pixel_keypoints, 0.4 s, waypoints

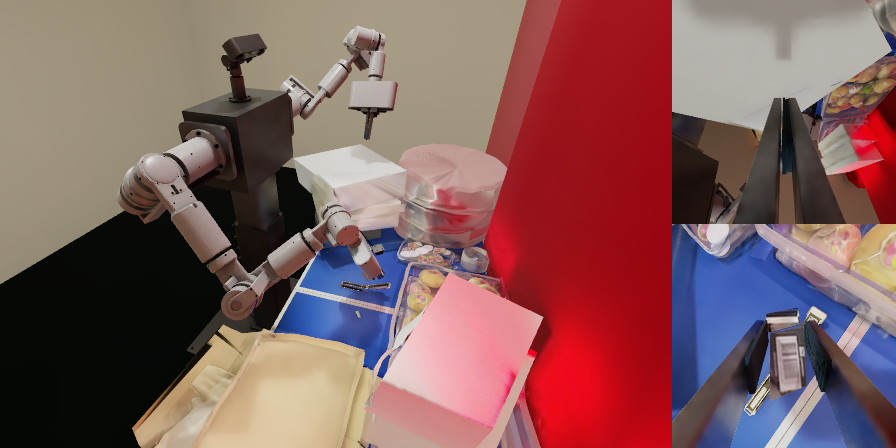R 130 149 1037, 44 56 70, 31 64 -71, 29. L 111 -314 1165, -13 99 9, 92 15 -37, 0. Camera 803, 0 -83 -56

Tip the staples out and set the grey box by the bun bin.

R533510610549542575552551577 L536317500534369500528368500
